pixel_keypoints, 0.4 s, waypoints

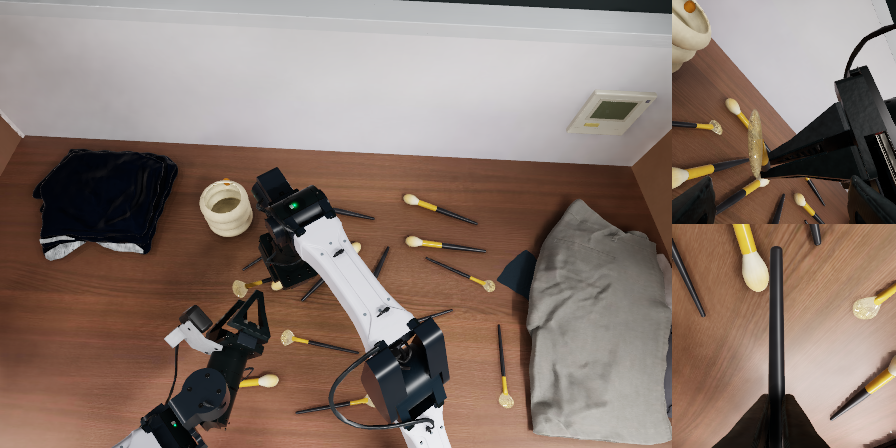R -105 94 797, -29 48 83, 47 83 -31, 6. L -150 135 736, 19 -80 56, 58 -37 -72, 63. Camera 903, 2 -47 -88

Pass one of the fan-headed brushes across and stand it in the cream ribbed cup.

R457534500442569498446583501 L388727512424615517400634516
